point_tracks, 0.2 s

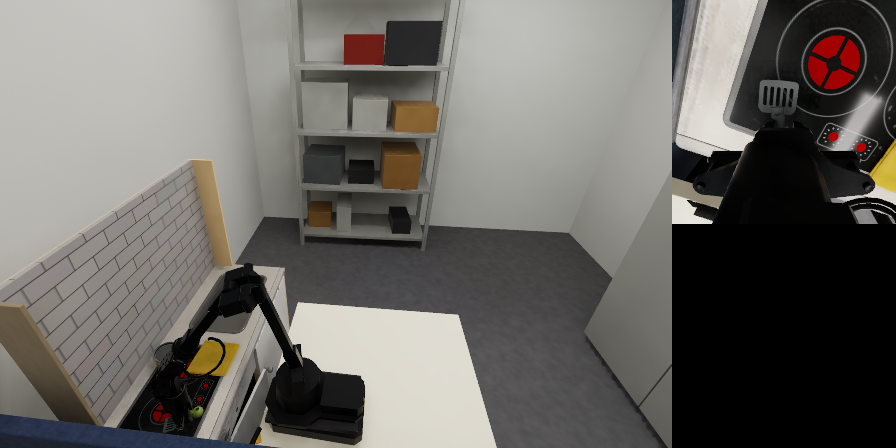R -350 445 764, 1 86 51, -29 -49 82, 17. Camera 806, 0 -87 -50
0: (172.1, 383.6, 0.703)
1: (185.2, 422.8, 0.749)
2: (186.7, 407.5, 0.779)

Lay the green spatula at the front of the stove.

0: (174.7, 386.5, 0.700)
1: (188.3, 422.2, 0.753)
2: (188.3, 414.0, 0.769)
